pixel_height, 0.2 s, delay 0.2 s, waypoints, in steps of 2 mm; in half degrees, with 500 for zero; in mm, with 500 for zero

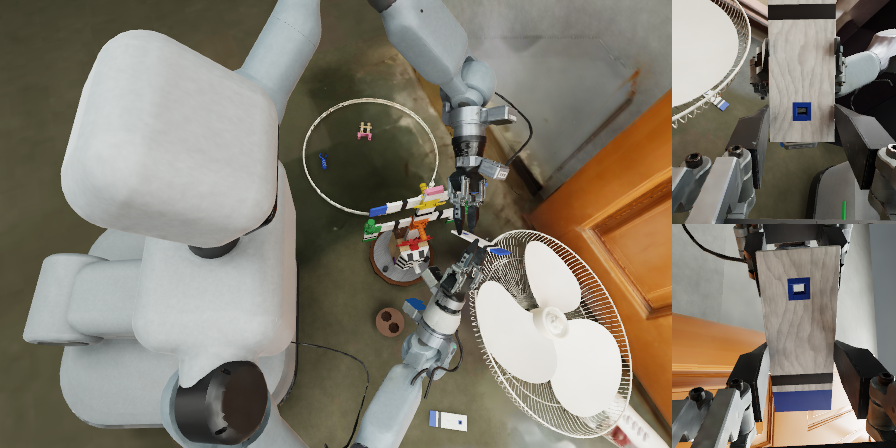R 290 723 253, 32 -68 66, -77 -59 -24, 41. L 269 737 288, -3 40 -91, -77 -59 -24, 41. Camera 1290, 0 93 38, 100 0 0

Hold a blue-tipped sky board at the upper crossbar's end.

R481243284500501500459 L466230276500500500518
